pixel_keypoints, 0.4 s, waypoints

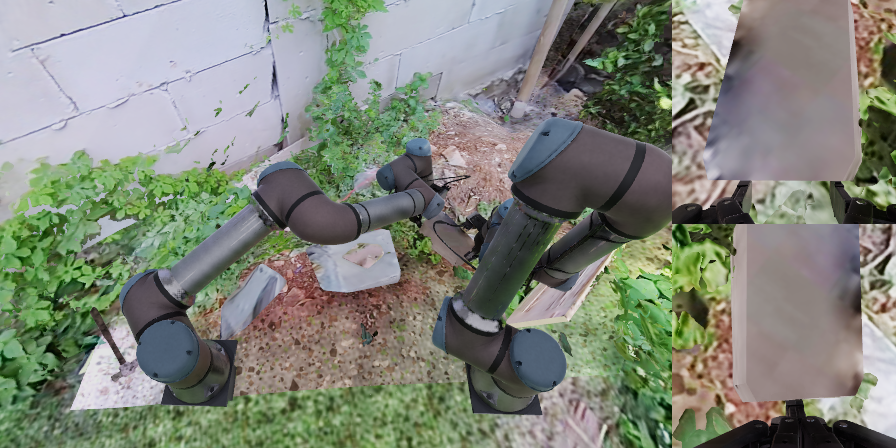R 449 111 1229, -4 47 88, 82 -49 30, 0. L 324 -11 1351, 22 74 64, -76 54 -36, 65. Camera 1123, -2 -54 -84

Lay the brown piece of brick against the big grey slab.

R652518482635544484640540484 L590448476586497479600480476
